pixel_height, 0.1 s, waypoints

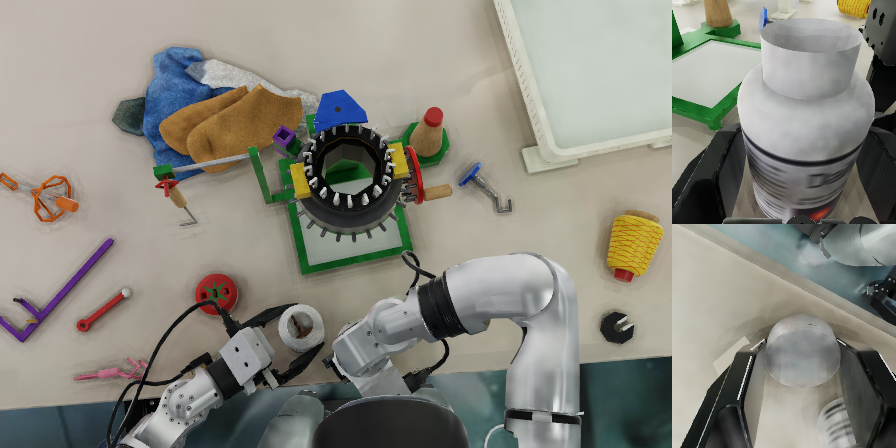R 29 911 66, 0 100 0, -83 0 -55, 38. L -41 882 102, 81 21 55, 56 0 -83, 56. Camera 927, 0 96 26, 100 0 0

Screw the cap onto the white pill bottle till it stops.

R358359018500500500462 L304328045500500500460
